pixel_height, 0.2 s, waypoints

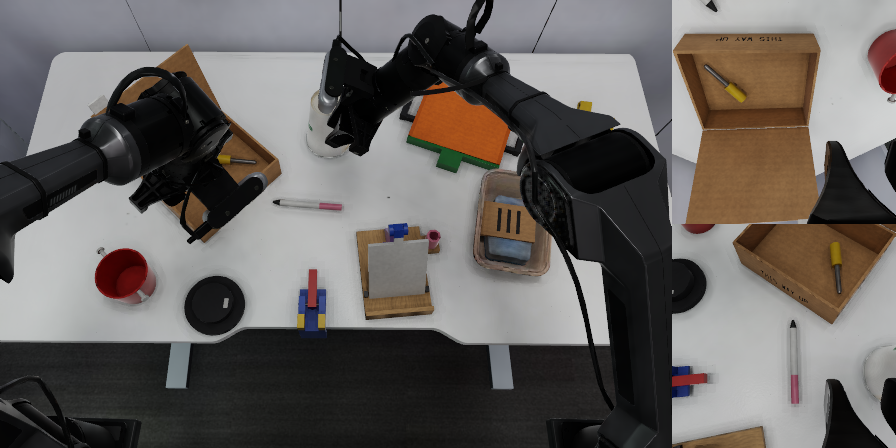R -11 663 431, -59 81 2, 11 6 99, 27. L -210 615 317, -30 94 17, -66 -7 -75, 26. Camera 857, -1 92 39, 100 1 0

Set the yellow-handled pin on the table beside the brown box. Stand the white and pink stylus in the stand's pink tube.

R329161133500499502501 L197168203501479494499
